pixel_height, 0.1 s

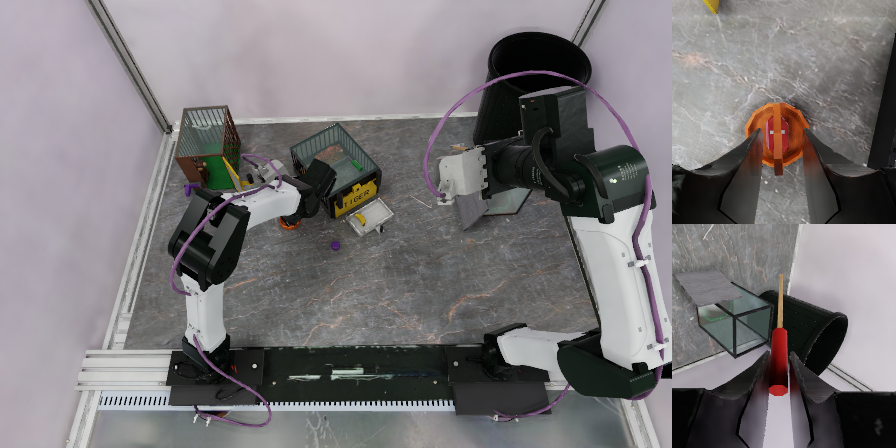R 236 548 443, -33 69 65, -16 -72 68, 14. L -166 903 567, -47 70 54, 72 -5 69, 29. Camera 949, -4 86 50, 100 4 0

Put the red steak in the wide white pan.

R489157401500500500486 L288211045500500500501
